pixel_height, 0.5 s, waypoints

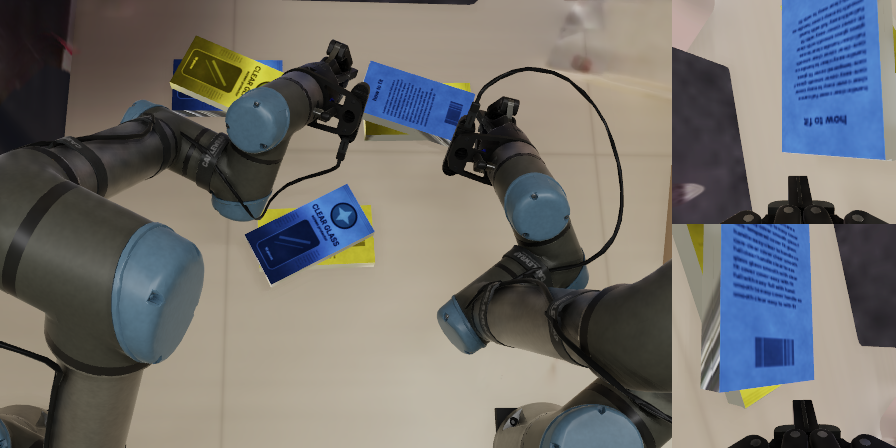R 304 1151 514, -3 68 73, 23 -71 67, 0. L 89 1147 583, 46 68 57, -21 70 -68, 0. Camera 1236, 6 96 28, 100 -6 0

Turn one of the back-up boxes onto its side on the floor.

R482123064500500500499 L348080067499499500499
